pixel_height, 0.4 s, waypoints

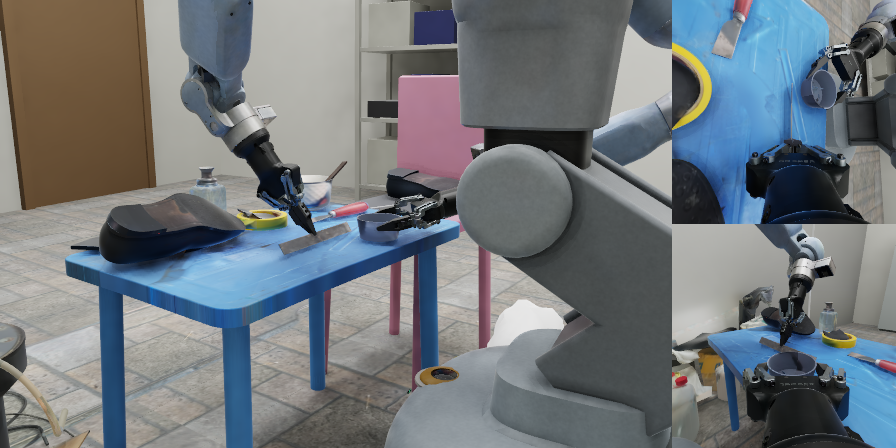R 67 244 1085, -96 21 -21, -21 0 98, 79. L -42 249 1045, 56 81 -17, 68 -57 -46, 2. Camera 274, 0 22 98, 100 1 0

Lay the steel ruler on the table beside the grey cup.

R373224027500500500491 L313232023501501501498
